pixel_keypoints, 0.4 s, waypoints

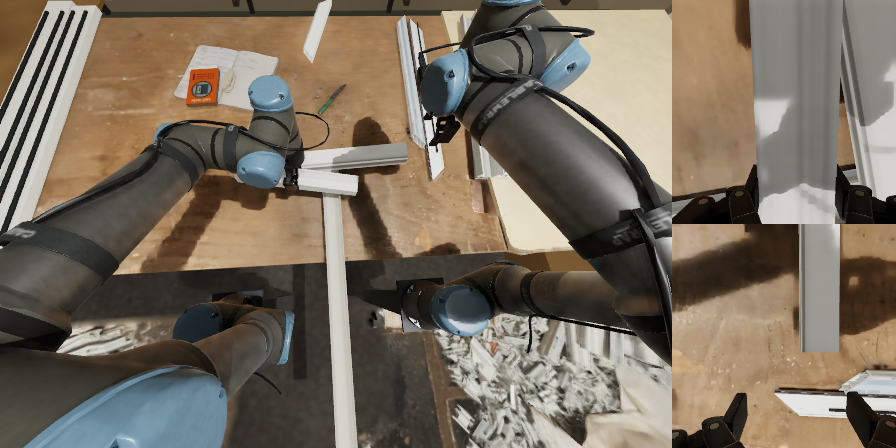R 262 -258 612, -4 29 96, -6 -96 28, 82. L -123 -144 690, -3 28 96, 12 -95 29, 57. Camera 737, 3 -28 -96

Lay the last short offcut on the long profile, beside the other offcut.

R616309500596388498590339502 L494401548493425532494441549
